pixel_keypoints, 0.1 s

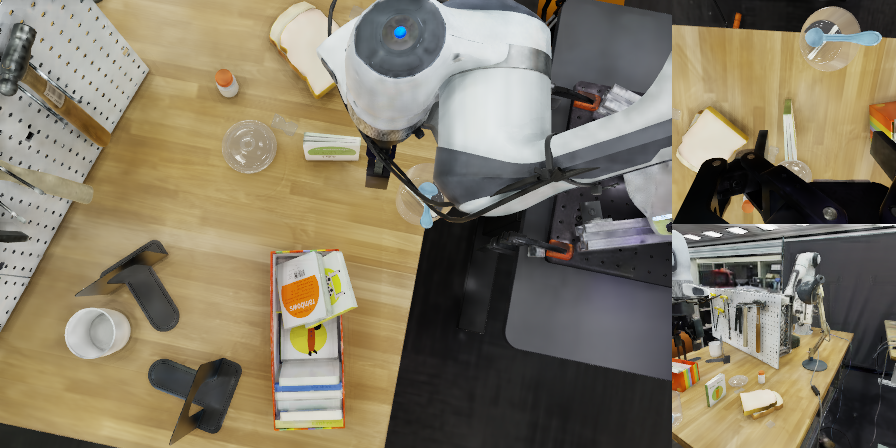R 61 -113 834, 4 10 99, -15 99 -9, 88. Camera 1063, 0 -13 -99

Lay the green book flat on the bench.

R526326542529307537522422536
